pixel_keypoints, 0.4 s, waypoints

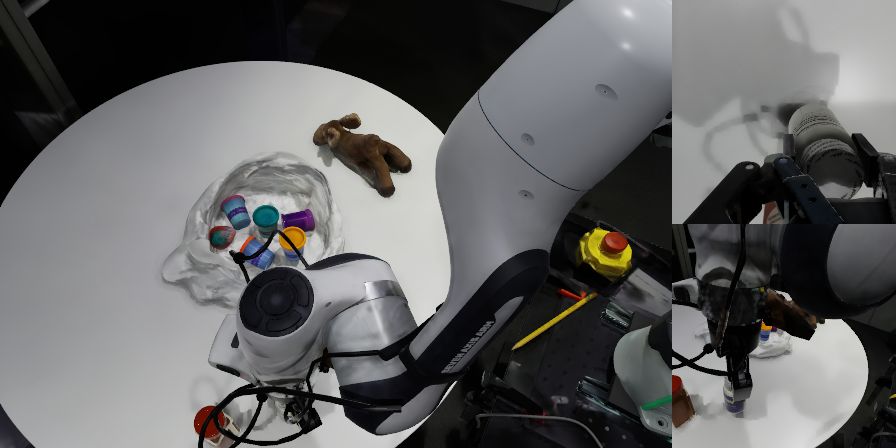R -65 258 760, -3 54 84, 49 74 -46, 47. Camera 866, 0 -55 -84

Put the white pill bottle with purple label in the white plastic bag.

R459714480461740470469765493
